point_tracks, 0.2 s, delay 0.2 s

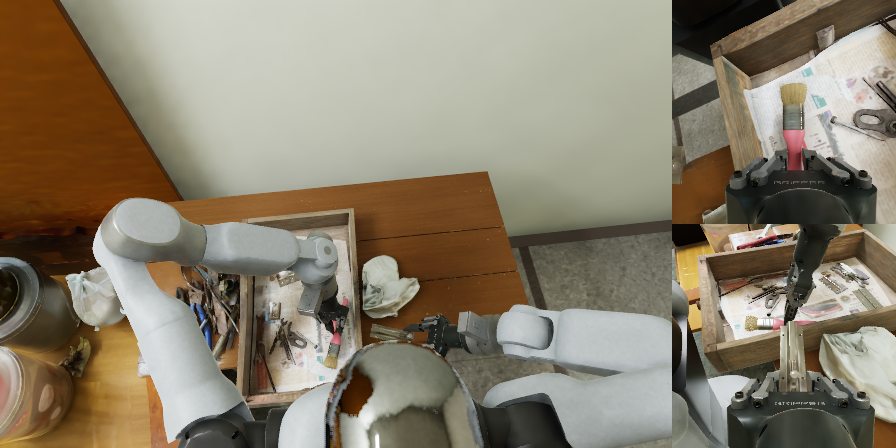R 158 264 1043, -65 19 74, 23 -87 43, 32. L 2 276 1134, 17 70 69, -94 -9 33, 18. Camera 1182, 0 -44 -90
0: (446.8, 336.8, 0.955)
1: (402.1, 348.3, 1.032)
2: (405.8, 326.5, 1.054)
10: (328.2, 306.1, 1.051)
11: (330.0, 332.0, 1.141)
12: (344.1, 334.5, 1.128)

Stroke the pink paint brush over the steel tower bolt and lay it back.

0: (446.9, 336.7, 0.955)
1: (403.3, 341.4, 1.039)
2: (404.7, 333.0, 1.047)
10: (328.2, 307.3, 1.062)
11: (333.5, 333.8, 1.148)
12: (340.9, 335.1, 1.141)
